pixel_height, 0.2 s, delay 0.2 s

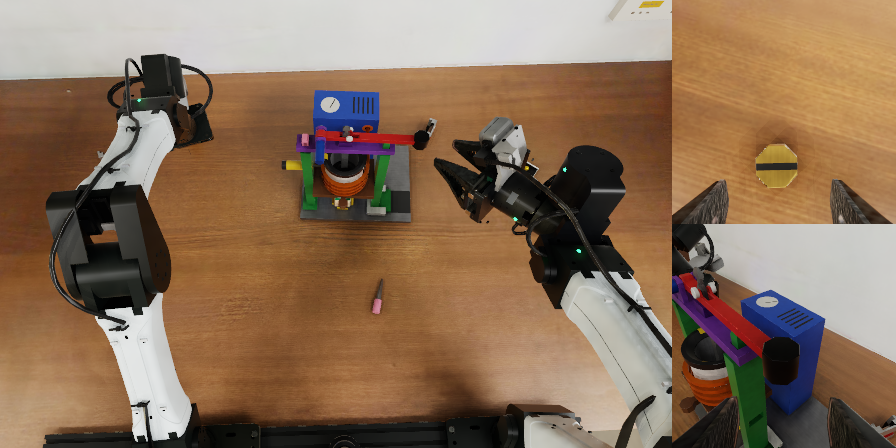R 169 539 323, -68 23 69, 71 -2 71, 42. L -292 738 496, -16 86 48, 95 0 31, 53. Camera 787, 1 93 37, 100 -1 0

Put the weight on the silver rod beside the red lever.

R451156248500500500501 L190135027499499500501
